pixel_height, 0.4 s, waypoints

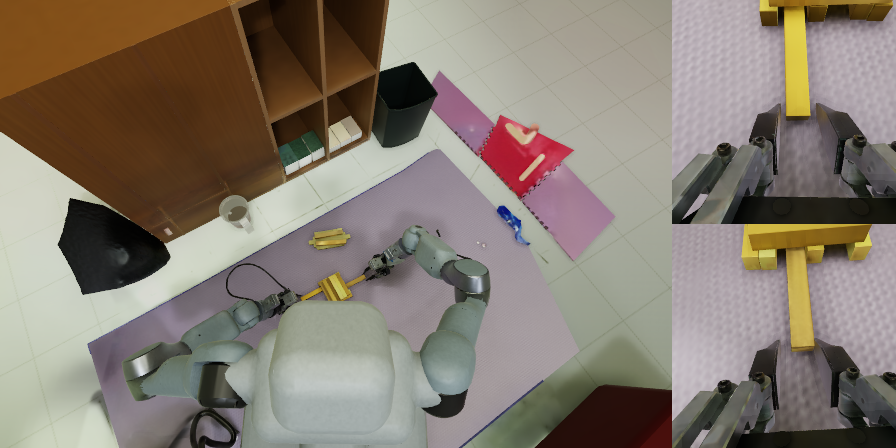R 110 1490 326, -57 77 -30, -46 0 89, 26. L -151 1490 234, 57 77 29, 46 0 -89, 27. Camera 1505, -1 94 35, 100 1 0

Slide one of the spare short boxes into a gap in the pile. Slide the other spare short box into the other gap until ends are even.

R368275017500500500500 L299301015500500500499
